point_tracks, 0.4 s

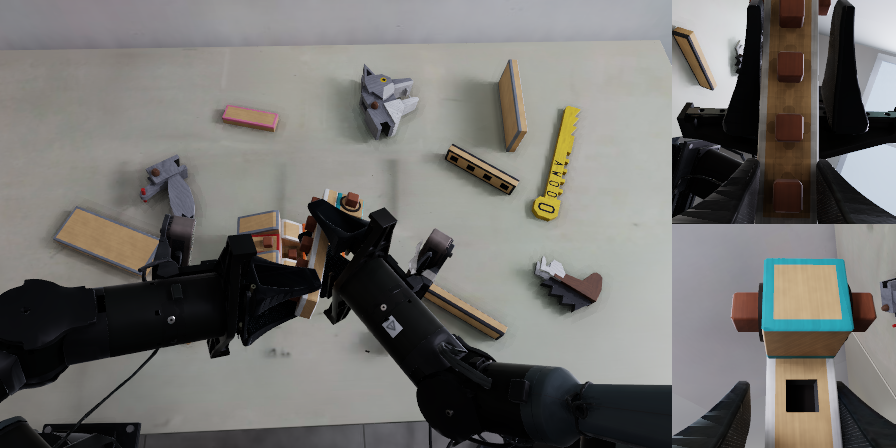R -20 3 531, -61 -67 42, -28 68 68, 41. L -36 65 470, 89 -8 45, 28 -67 -68, 31. Camera 717, 2 -44 -90
0: (389.9, 308.9, 0.480)
1: (325.5, 207.0, 0.510)
2: (311.2, 244.8, 0.551)
10: (169.5, 311.3, 0.416)
11: (305.6, 275.1, 0.452)
12: (293.3, 305.7, 0.487)

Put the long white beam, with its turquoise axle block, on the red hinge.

0: (429.6, 341.2, 0.445)
1: (359.1, 228.7, 0.475)
2: (341.4, 267.7, 0.518)
10: (168.8, 311.4, 0.415)
11: (300.9, 284.5, 0.463)
12: (296.1, 296.5, 0.476)
